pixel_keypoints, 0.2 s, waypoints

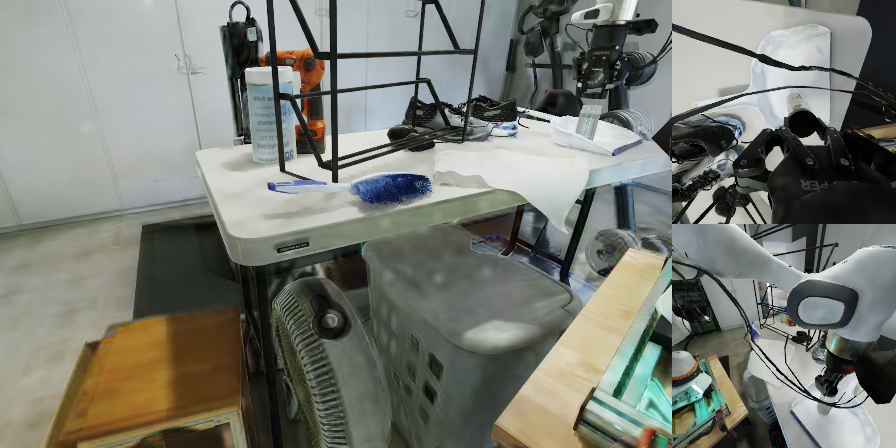R 686 -346 978, 1 91 42, 48 37 -80, 49. Camera 253, -1 -90 -43

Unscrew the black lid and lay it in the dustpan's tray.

R768234503749307487761308520
